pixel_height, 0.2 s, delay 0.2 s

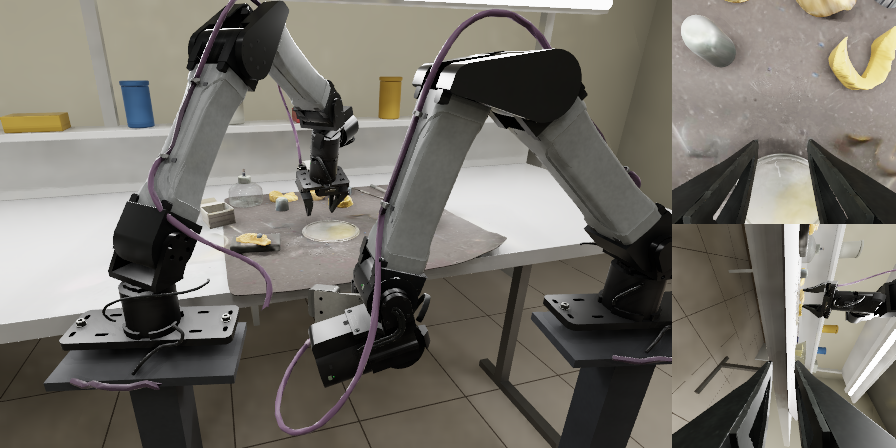R 50 337 571, -14 17 98, -3 -99 17, 22. L -35 309 869, -8 94 33, 94 -3 33, 49. Camera 337, 0 37 93, 100 0 0

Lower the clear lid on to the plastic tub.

R366287001501500500501 L319215015498502503501
